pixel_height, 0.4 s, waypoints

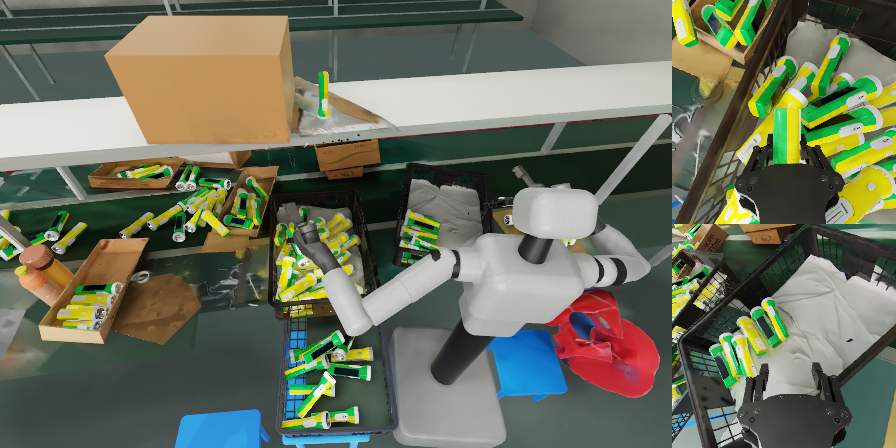R 656 959 984, -64 62 46, 74 31 60, 58. L -167 1042 854, -34 75 57, 89 6 45, 32. Camera 1195, 1 74 67, 100 -1 0

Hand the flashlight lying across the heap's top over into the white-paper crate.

R457203260483524545499 L317210256526497498468
